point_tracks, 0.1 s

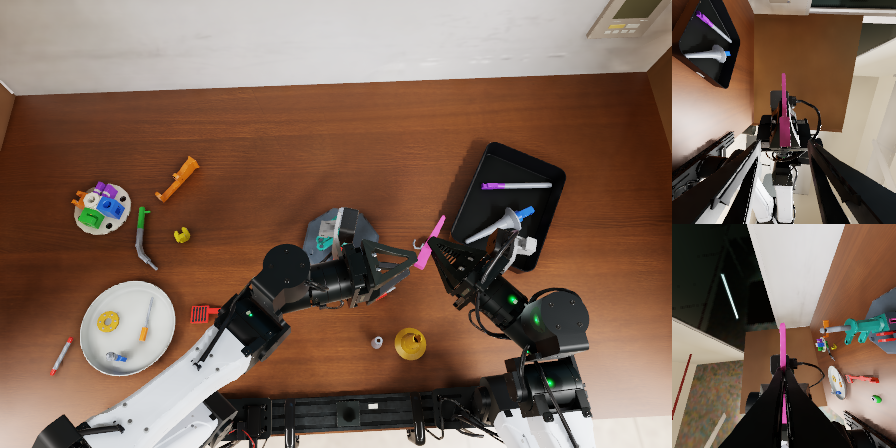R 149 32 650, -71 -66 27, -7 44 90, 4. L 99 60 633, 97 -20 16, 6 -44 -90, 48. Camera 903, 0 -37 -93
0: (500.9, 302.7, 0.618)
1: (438.2, 242.6, 0.639)
2: (433.7, 248.9, 0.661)
10: (324.2, 283.2, 0.614)
11: (409.6, 256.3, 0.603)
12: (400.0, 273.0, 0.664)

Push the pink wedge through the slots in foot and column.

0: (500.9, 302.6, 0.618)
1: (437.8, 243.1, 0.641)
2: (434.1, 248.4, 0.659)
10: (331.1, 280.7, 0.615)
11: (415.6, 251.8, 0.606)
12: (405.7, 269.1, 0.666)
